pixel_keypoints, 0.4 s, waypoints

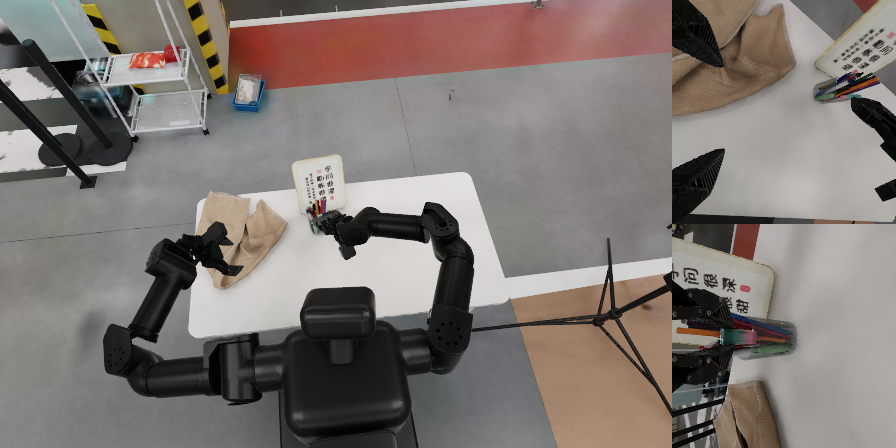R -59 -26 1500, -31 -16 94, -87 44 -22, 21. L -334 114 1392, 52 14 84, 47 77 -43, 95. Camera 1437, -2 -48 -88

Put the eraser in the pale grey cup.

R494500506488491505482495507 L380544500
